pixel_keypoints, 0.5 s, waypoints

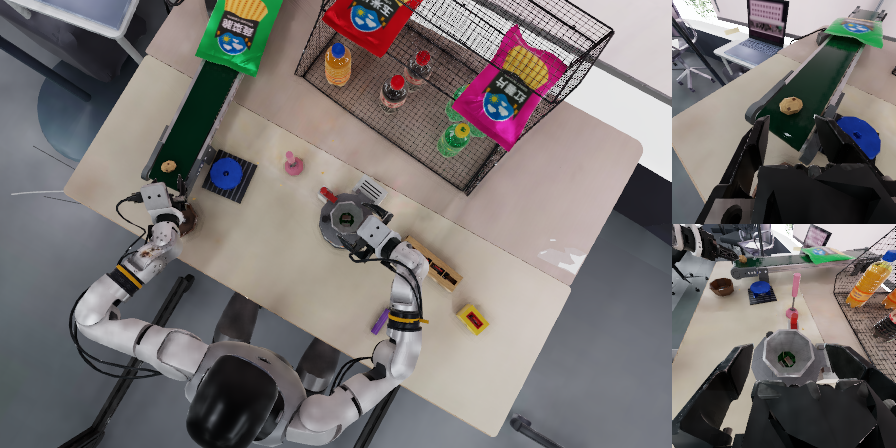R 37 -6 1122, -66 -48 58, 62 -78 6, 81. L -379 -97 1176, -17 -82 55, 98 -19 2, 50. Camera 1268, 0 -9 -100

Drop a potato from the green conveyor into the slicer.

R557538500502525500532467500 L332491506349423506316432505
